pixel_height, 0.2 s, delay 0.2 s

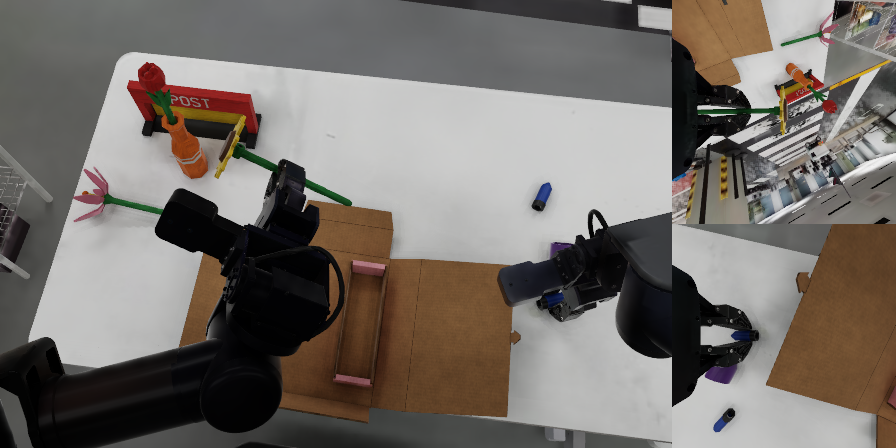R 352 901 230, 7 100 1, -24 1 97, 19. L -67 670 336, -3 56 83, 50 -71 50, 10. Camera 926, 0 93 37, 100 0 0

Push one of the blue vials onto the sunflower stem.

R553276115493508508481 L285175256500500500490
